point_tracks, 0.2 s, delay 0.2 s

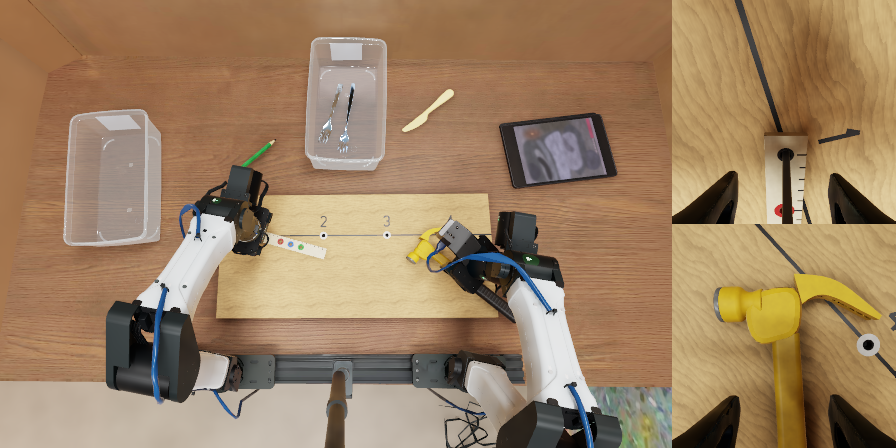R 250 78 828, -28 1 96, 66 -72 20, 49. L -179 24 876, 3 17 99, 27 -95 15, 48. Camera 919, -2 -20 -98
0: (488.9, 265.2, 0.713)
1: (442.4, 272.1, 0.821)
2: (461.6, 248.6, 0.835)
10: (243.5, 225.9, 0.757)
11: (261.9, 220.2, 0.881)
12: (253.1, 248.6, 0.870)

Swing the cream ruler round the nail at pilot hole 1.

0: (488.8, 265.2, 0.713)
1: (442.2, 272.3, 0.821)
2: (461.7, 248.4, 0.835)
10: (247.1, 225.2, 0.790)
11: (263.8, 223.2, 0.914)
12: (255.1, 250.6, 0.899)
